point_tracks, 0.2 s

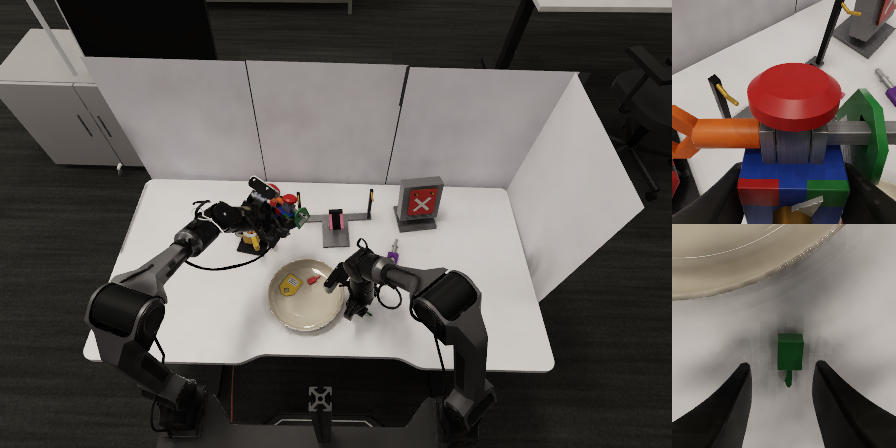R 71 218 1045, 7 60 79, 55 -69 47, 33. L -131 -16 990, 54 -3 84, 74 50 -45, 48. Camera 1028, 1 -55 -83
0: (361.9, 284.7, 0.950)
1: (357.4, 314.6, 1.032)
2: (368.0, 298.8, 1.058)
10: (249.3, 218.5, 0.888)
11: (293.2, 224.5, 0.974)
12: (274.7, 211.0, 1.005)

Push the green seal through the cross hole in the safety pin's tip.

0: (362.7, 285.9, 0.959)
1: (357.6, 314.8, 1.043)
2: (368.2, 299.5, 1.068)
10: (249.3, 218.5, 0.888)
11: (291.7, 223.4, 0.977)
12: (276.2, 212.0, 1.002)
